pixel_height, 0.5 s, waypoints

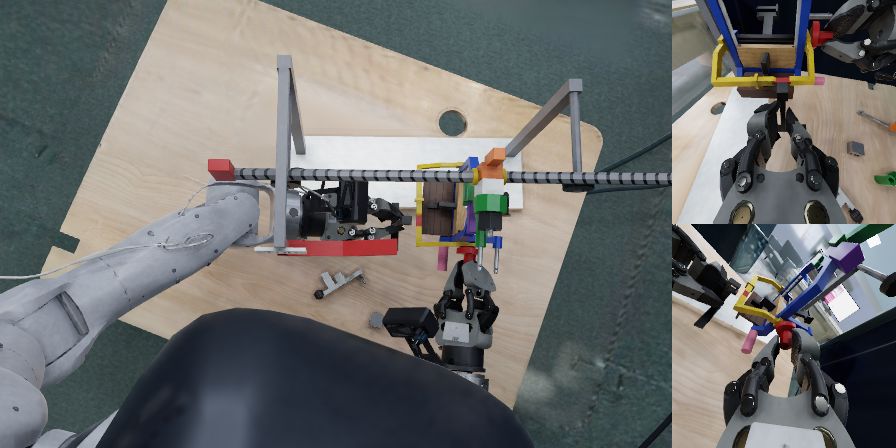R 186 928 87, 10 5 99, 70 -71 -3, 16. L 90 983 158, 98 22 -2, -3 2 -100, 6. Camera 1092, 0 99 16, 100 0 0

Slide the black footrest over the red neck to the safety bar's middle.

R468267164500500500484 L402223110500501500494
